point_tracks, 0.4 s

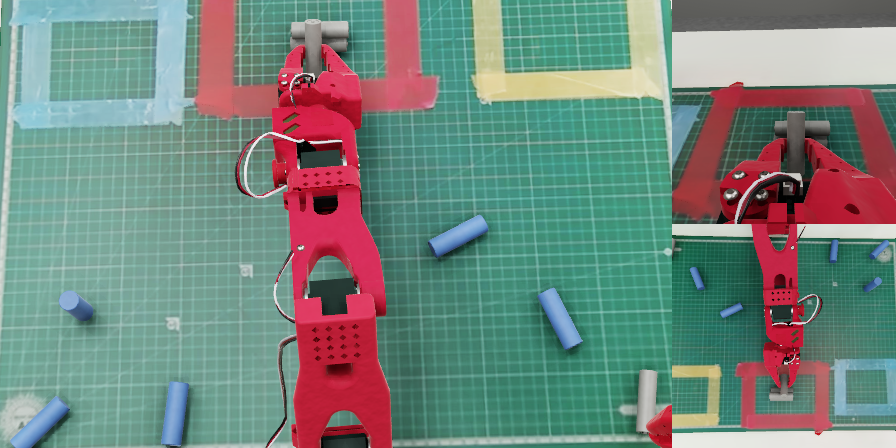R -28 -144 900, -7 -68 73, 100 -4 5, 13. Camera 871, -1 -26 -96
0: (309.6, 142.1, 0.812)
1: (283.7, 55.1, 0.899)
2: (322.1, 53.8, 0.901)

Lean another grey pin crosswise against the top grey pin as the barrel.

0: (315.0, 140.2, 0.811)
1: (296.4, 52.1, 0.898)
2: (319.9, 51.3, 0.899)
